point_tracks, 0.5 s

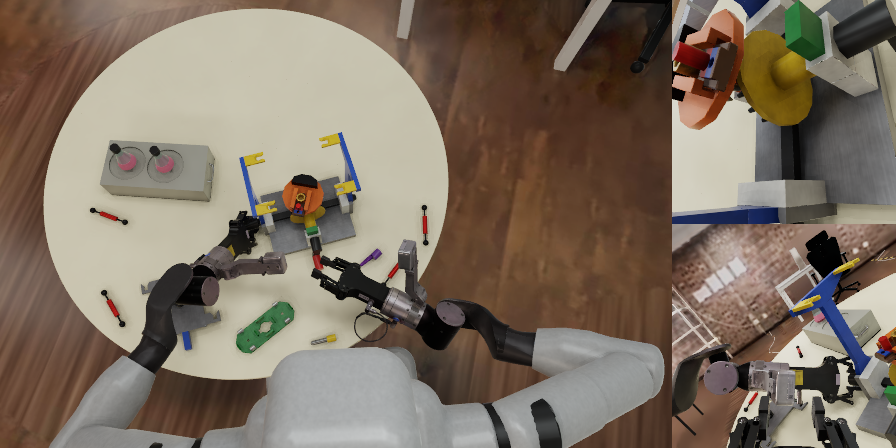R -24 89 1012, -89 -43 13, 36 -52 77, 36. L -202 4 1217, 32 -49 81, 20 87 45, 25. Camera 1176, -2 -33 -94
0: (378.8, 295.9, 0.996)
1: (318.4, 277.3, 0.990)
2: (329.2, 260.6, 1.033)
10: (226.3, 252.8, 1.120)
11: (253.8, 233.8, 1.227)
12: (248.6, 217.4, 1.207)

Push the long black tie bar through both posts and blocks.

0: (378.8, 295.9, 0.997)
1: (318.4, 277.4, 0.990)
2: (329.2, 260.6, 1.034)
10: (230.1, 251.8, 1.120)
11: (255.9, 228.4, 1.222)
12: (253.6, 221.1, 1.213)
